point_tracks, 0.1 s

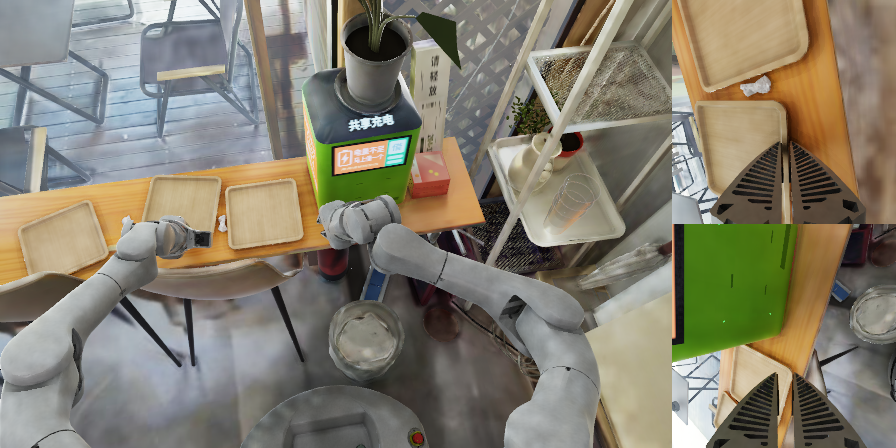R -30 6 1199, -29 5 95, 34 94 6, 18. L -390 35 1303, -7 2 100, -5 100 -2, 8. Camera 1182, 0 -48 -88
0: (338.6, 224.2, 1.084)
1: (321.1, 219.1, 1.198)
2: (326.5, 233.8, 1.200)
10: (176.5, 237.5, 1.184)
11: (187.6, 242.6, 1.303)
12: (188.2, 231.8, 1.304)

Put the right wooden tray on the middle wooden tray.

0: (311.4, 224.6, 1.096)
1: (296.4, 218.8, 1.209)
2: (300.5, 234.4, 1.210)
10: (173.6, 235.2, 1.168)
11: (184.9, 238.2, 1.287)
12: (185.2, 230.6, 1.288)
